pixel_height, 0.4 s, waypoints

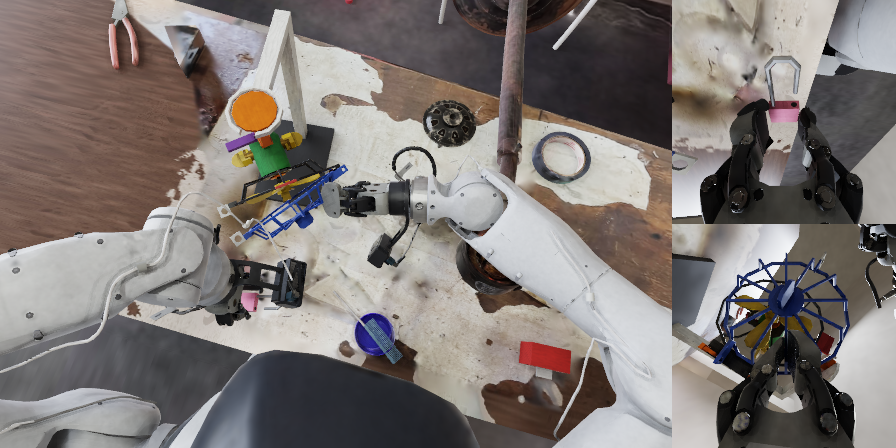R -19 618 222, -97 24 8, -24 -78 -58, 3. L -156 662 51, 12 99 -12, -8 -11 -99, 31. Camera 833, 0 96 27, 100 0 0

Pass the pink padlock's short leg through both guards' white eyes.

R325199215500500500497 L217263231516491453469
